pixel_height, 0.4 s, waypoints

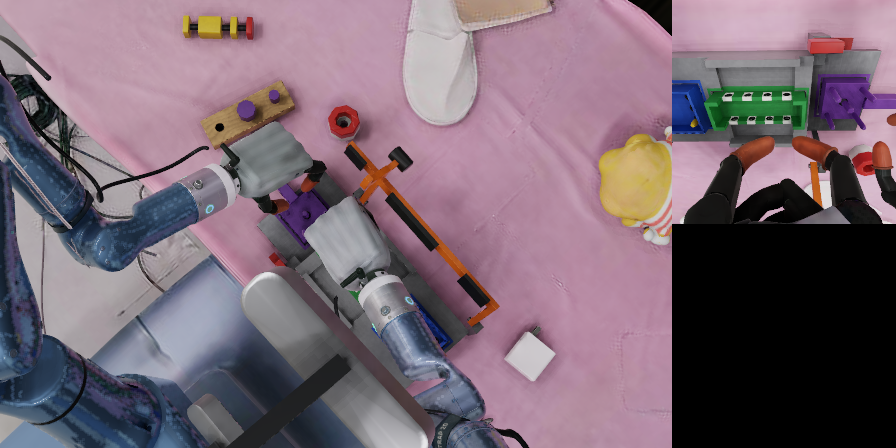R 13 1267 158, 21 96 17, -64 1 76, 18, tips 28 106 111, 23 120 137, 4 69 73, -14 77 68, -33 79 67. L -57 1275 234, 22 94 -27, 77 0 64, 25, tips -18 95 116, -2 118 148, 7 71 81, 25 77 72, 45 80 77. Camera 1374, 0 99 15, 100 0 0

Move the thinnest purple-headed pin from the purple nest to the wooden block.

R371274118500500500507t500500499i500499500r500500500 L306212070508498506497t500500500i500500500l500500500
